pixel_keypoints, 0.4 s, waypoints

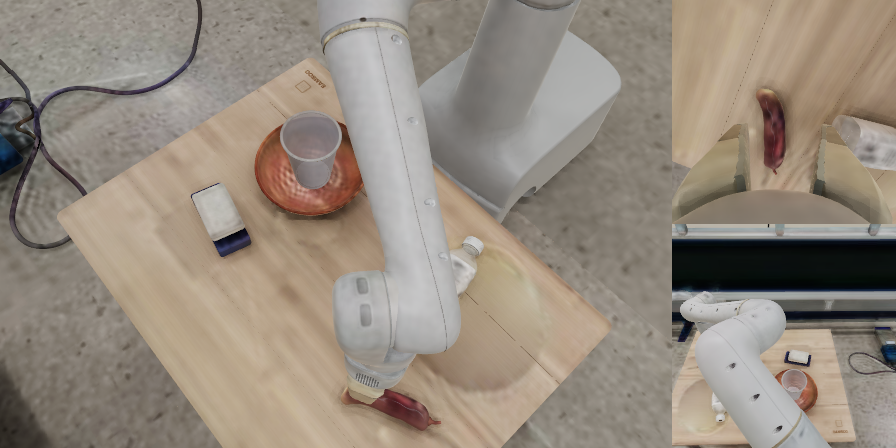R 52 207 776, -3 47 88, 38 -81 45, 71. Camera 888, 0 -45 -89

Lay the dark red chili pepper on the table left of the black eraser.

R564711501544786502561699500
